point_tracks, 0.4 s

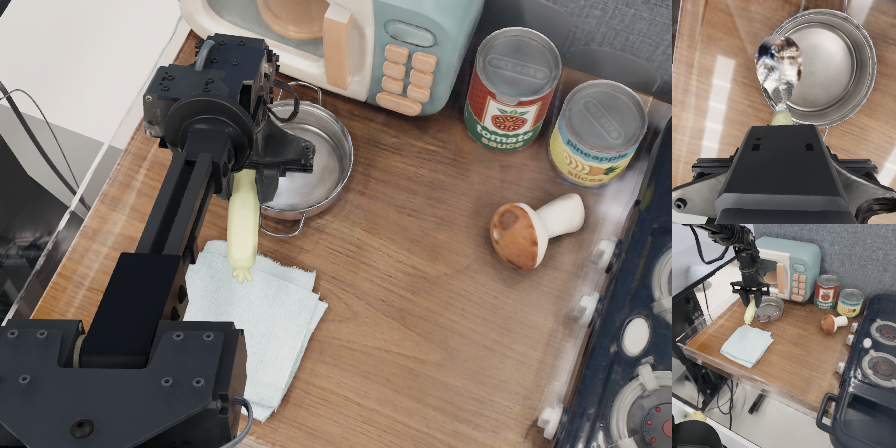R -67 -31 778, -2 42 91, 100 6 -1, 19. Camera 770, 0 -40 -91
0: (234.4, 96.6, 0.668)
1: (219.4, 180.3, 0.778)
2: (272.3, 183.6, 0.777)

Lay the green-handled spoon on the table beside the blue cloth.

0: (298.6, 171.2, 0.644)
1: (288.4, 244.8, 0.755)
2: (316.0, 248.6, 0.754)
